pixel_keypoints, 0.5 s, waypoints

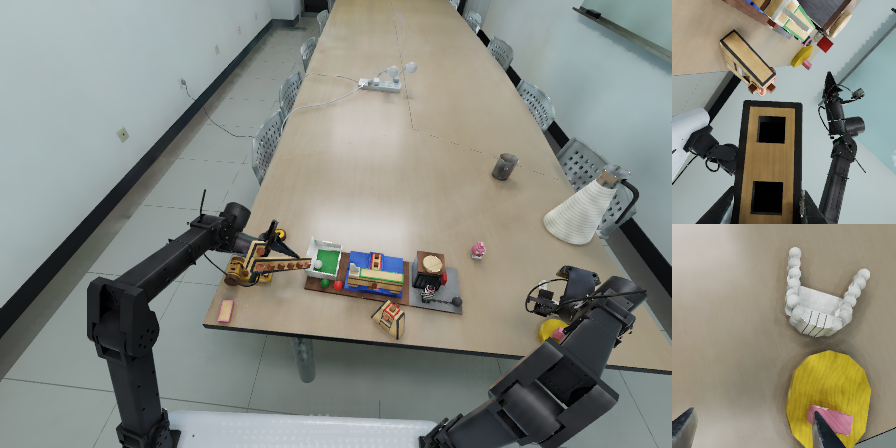R 552 210 736, 29 15 94, 90 29 -32, 57. L -112 97 753, 91 35 20, 39 -90 -19, 31. Camera 820, 2 -67 -74

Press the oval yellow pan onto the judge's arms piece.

R767668445720646455760678441 L411533500458551504455561496
